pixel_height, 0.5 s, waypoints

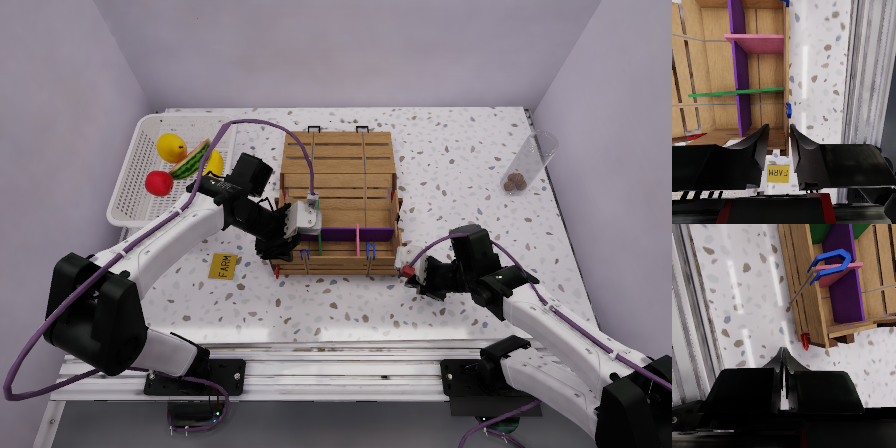R 158 792 305, -72 65 25, 18 -17 97, 0. L -96 736 361, 64 77 0, 1 -1 -100, 33. Camera 850, 0 87 50, 100 0 0

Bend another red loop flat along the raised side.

R408282062501500502500 L290246147497487510501
